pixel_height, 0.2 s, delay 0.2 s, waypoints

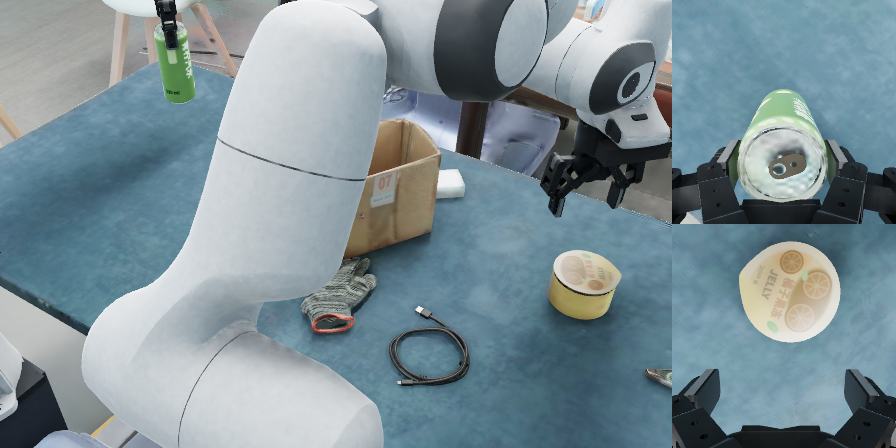R 367 660 838, 0 100 0, -97 0 -23, 85. L -300 566 1222, 0 100 1, 26 1 -96, 56. Camera 796, 0 64 77, 100 0 0

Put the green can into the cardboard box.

R585207135501499500501 L277020282499494501469
